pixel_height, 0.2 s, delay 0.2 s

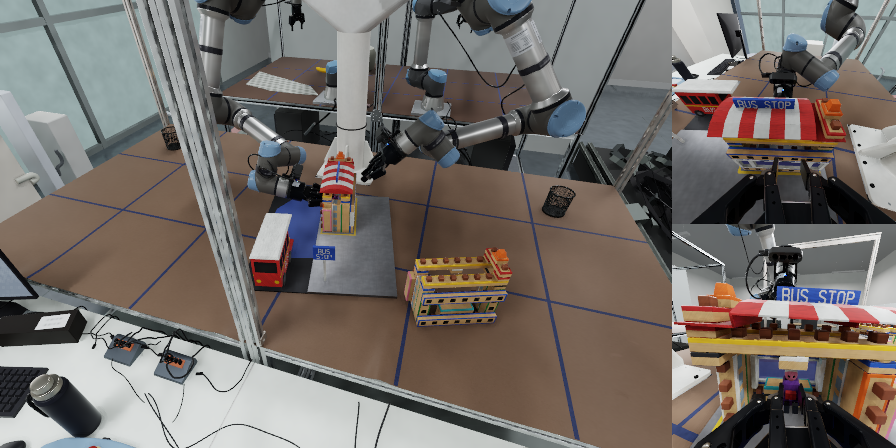R -14 758 1100, 97 22 -8, -8 -1 -100, 26. L 105 661 1109, -70 71 5, 8 0 100, 39. Camera 842, 0 62 78, 100 0 0

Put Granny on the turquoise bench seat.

R341200081501501500474 L356153255498500473499
